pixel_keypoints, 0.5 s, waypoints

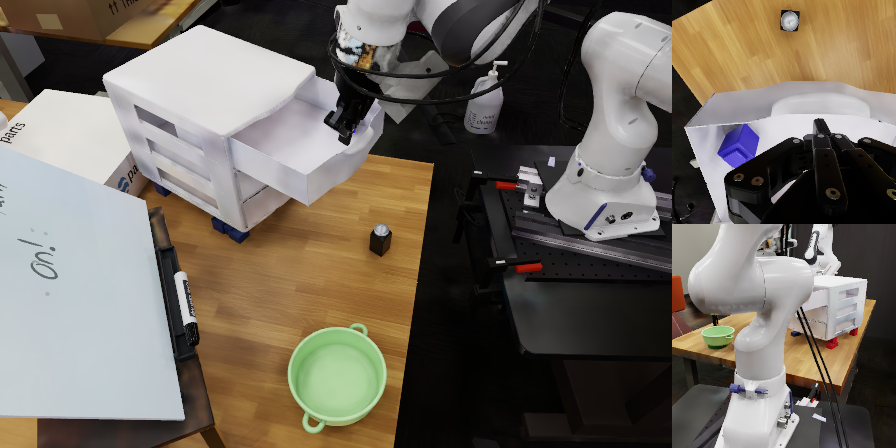R 16 -148 809, -16 54 82, -58 63 -52, 0. Camera 789, 0 -67 -74

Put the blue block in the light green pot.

R522271490521348497506362493
